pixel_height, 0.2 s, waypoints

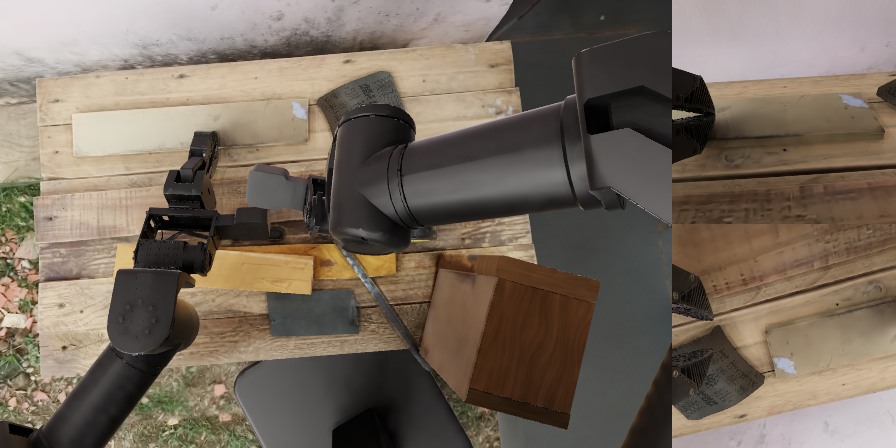R 0 703 172, -7 85 52, 18 -50 85, 28. L -219 731 211, 4 54 84, -2 84 -53, 0. Camera 758, 0 100 8, 100 0 0

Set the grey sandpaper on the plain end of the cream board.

R336150037500501499499 L212138021498500500500
